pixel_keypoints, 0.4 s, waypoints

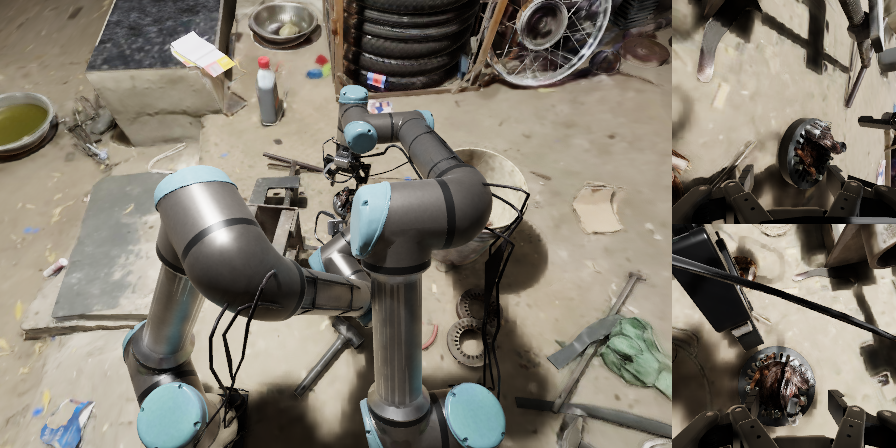R 29 -118 1174, -6 69 72, -95 -26 17, 75. L 54 -19 1142, -7 -13 99, -7 -99 -14, 79. Camera 989, 1 -56 -83

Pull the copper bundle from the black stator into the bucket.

R511404512519454512497444511 L520494540515477540515497533
